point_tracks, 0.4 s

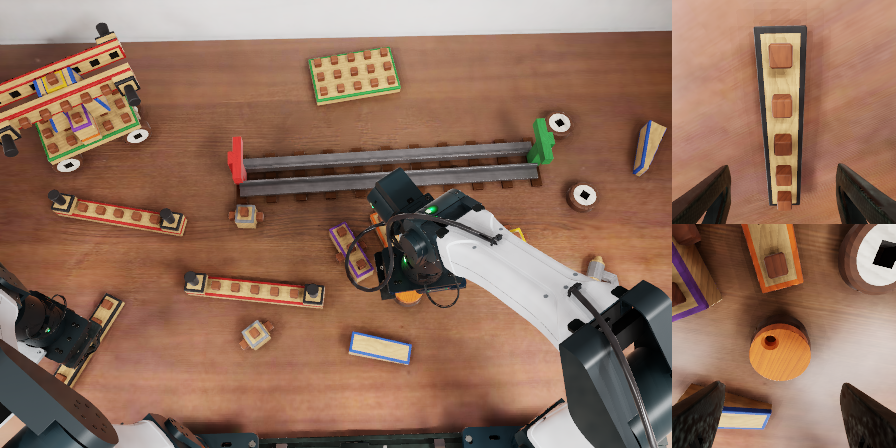R 119 88 845, 0 35 94, 99 -14 5, 74. L -394 169 835, 1 35 94, -90 -41 16, 67. Camera 898, -1 -35 -94
0: (425.7, 258.2, 0.733)
1: (383.6, 286.0, 0.843)
2: (444.1, 277.2, 0.848)
10: (32.3, 321.3, 0.722)
11: (50.3, 323.6, 0.842)
12: (97.7, 349.1, 0.828)

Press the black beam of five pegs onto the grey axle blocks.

0: (425.7, 258.3, 0.733)
1: (383.5, 286.1, 0.843)
2: (444.3, 277.3, 0.848)
10: (39.4, 324.5, 0.740)
11: (56.3, 326.1, 0.860)
12: (103.0, 351.4, 0.845)
